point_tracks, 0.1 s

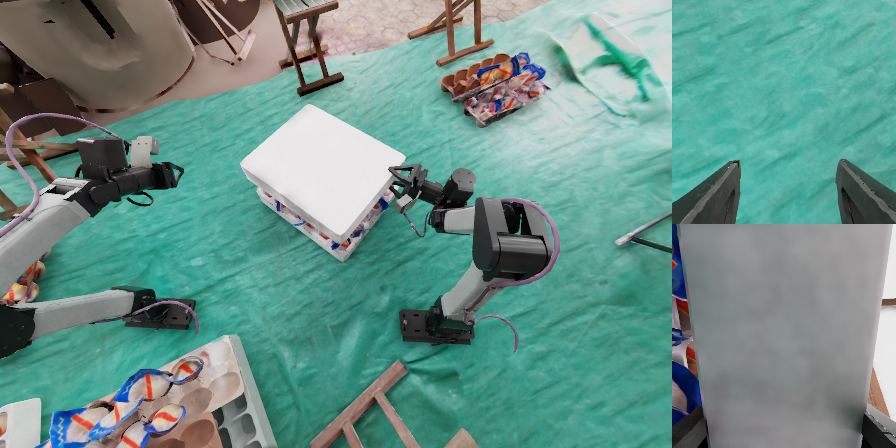R 162 -136 720, -88 -41 23, -4 -42 -91, 63. L -472 -151 707, 11 -37 92, 99 1 -11, 49. Camera 788, -2 -38 -92
0: (431.3, 193.0, 0.693)
1: (389.2, 185.2, 0.758)
2: (393.8, 168.4, 0.683)
10: (135.4, 180.0, 0.597)
11: (182.4, 171.1, 0.703)
12: (160.2, 171.5, 0.711)

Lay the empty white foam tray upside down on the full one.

0: (432.8, 197.2, 0.696)
1: (391.0, 188.8, 0.757)
2: (394.5, 174.9, 0.691)
10: (135.4, 180.1, 0.597)
11: (182.5, 171.1, 0.703)
12: (160.1, 171.5, 0.711)
